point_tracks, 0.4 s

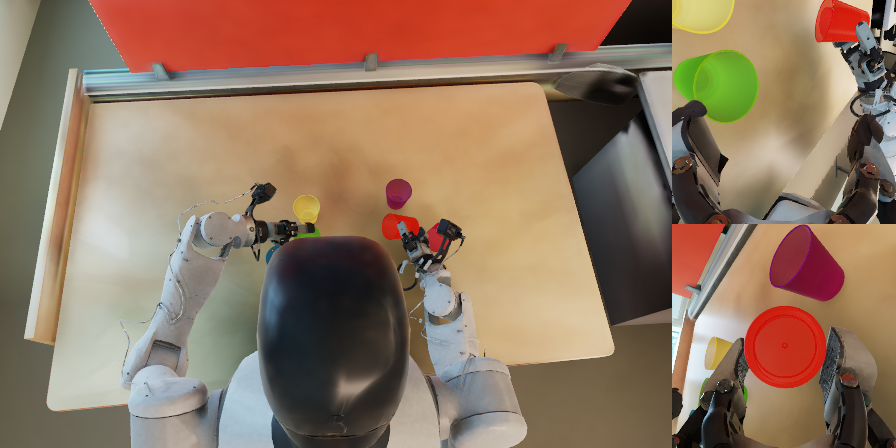R 194 11 1304, -29 -74 60, 65 31 69, 60. L -91 20 1242, 78 0 62, 61 -17 -77, 101. Camera 1323, 0 -36 -93
0: (425.3, 263.1, 1.232)
1: (399.3, 223.5, 1.276)
2: (415.5, 232.4, 1.331)
10: (259.9, 231.9, 1.167)
11: (314.3, 227.6, 1.195)
12: (288.2, 235.2, 1.288)

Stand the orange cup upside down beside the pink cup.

0: (422.2, 261.2, 1.221)
1: (400.9, 225.7, 1.296)
2: (419.7, 234.6, 1.327)
10: (266.1, 238.5, 1.170)
11: (318.3, 238.2, 1.219)
12: (285.7, 233.8, 1.300)
